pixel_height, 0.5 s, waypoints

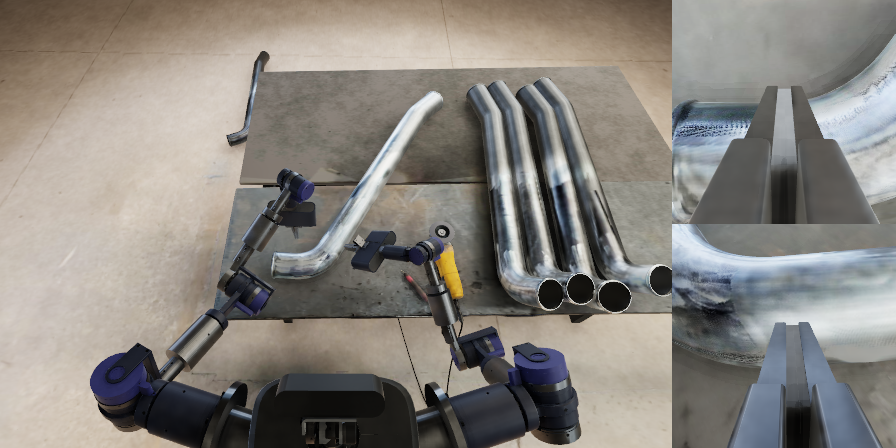R 16 1189 650, -66 62 43, 55 0 83, 0. L -173 1197 710, 0 100 -6, 100 -1 -7, 0. Camera 1331, -2 85 53, 100 2 0

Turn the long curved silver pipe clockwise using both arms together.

R348258058495500495501 L299243072500500500500
